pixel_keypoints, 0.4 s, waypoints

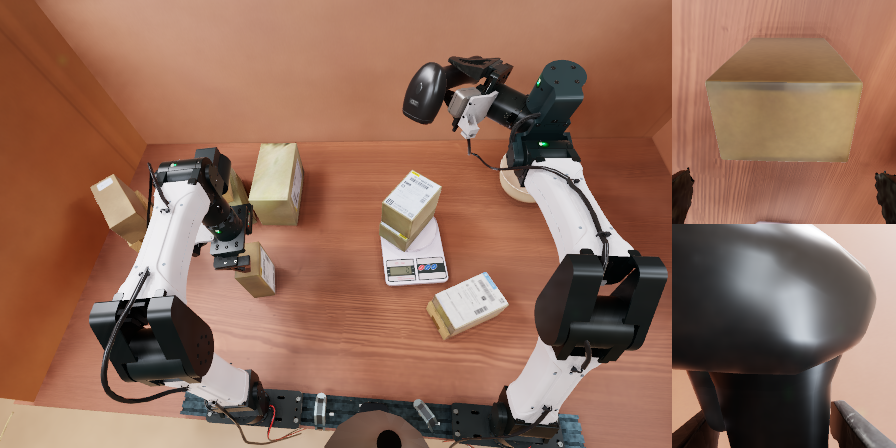R 206 -269 622, -73 -59 34, 15 -62 -77, 55. L -192 54 729, 16 51 84, -8 -84 53, 91. Camera 822, -9 -49 -86

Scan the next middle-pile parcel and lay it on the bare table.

R671327500608295476616266525 L384490486426506477385564504
